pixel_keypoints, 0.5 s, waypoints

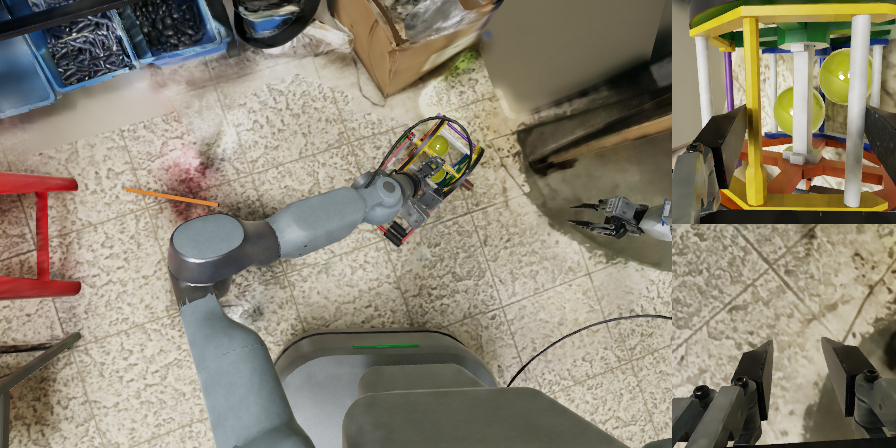R 590 -23 929, -48 -10 87, 33 -94 7, 33. L 255 -140 968, 58 -32 75, -51 58 64, 68. Camera 1105, 9 -5 -100

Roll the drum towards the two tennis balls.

R791493500731504500738469500 L576439507590432494601415523
